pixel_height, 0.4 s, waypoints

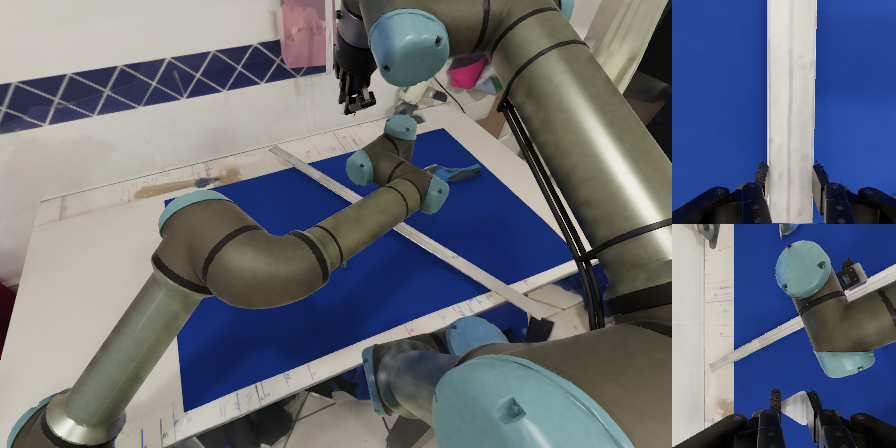R 18 336 599, -12 91 40, 35 41 -84, 23. L 144 753 686, 0 100 1, -68 0 -74, 38. Camera 821, -1 75 66, 100 1 0

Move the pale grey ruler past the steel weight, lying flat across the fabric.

R348103486500500500477 L417226057499503501462
